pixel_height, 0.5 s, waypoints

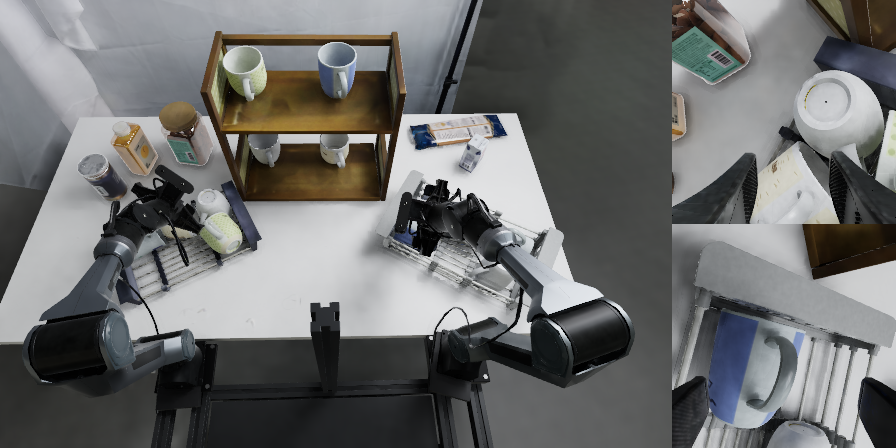R 199 756 443, -12 86 49, 23 -46 86, 87. L -352 749 481, 2 73 69, 81 39 -44, 40. Camera 900, 0 87 49, 100 0 0

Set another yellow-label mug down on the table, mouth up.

R470248128478473434501 L135232129443526533499
